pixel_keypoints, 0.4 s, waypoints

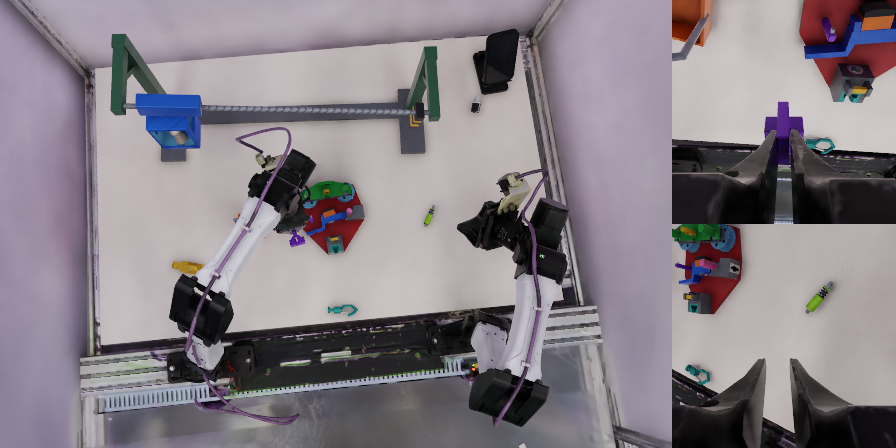R 280 1 1231, -55 -44 71, 83 -17 54, 20. L -96 6 1275, 1 12 99, 96 -26 2, 8. Camera 1391, 1 -19 -98

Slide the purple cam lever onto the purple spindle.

R672541500623503500636498500 L468464506474469506465471506
